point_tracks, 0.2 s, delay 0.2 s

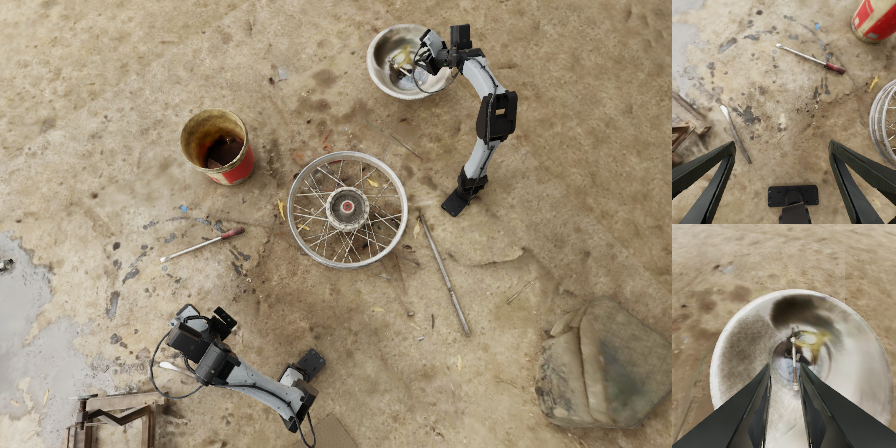R 300 -589 1482, -62 -26 74, 57 -80 20, 32. L -350 278 1119, -35 -12 93, 69 -70 17, 98. Camera 1465, 0 -25 -97
0: (447.5, 58.1, 1.393)
1: (416.0, 64.6, 1.476)
2: (423.7, 54.2, 1.487)
10: (209.0, 344.2, 1.008)
11: (222.5, 310.8, 1.129)
12: (189.9, 343.3, 1.110)

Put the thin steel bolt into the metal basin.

0: (450.5, 58.5, 1.376)
1: (418.6, 65.4, 1.459)
2: (426.3, 55.1, 1.470)
10: (209.0, 344.2, 1.008)
11: (222.5, 310.8, 1.129)
12: (190.0, 343.3, 1.110)
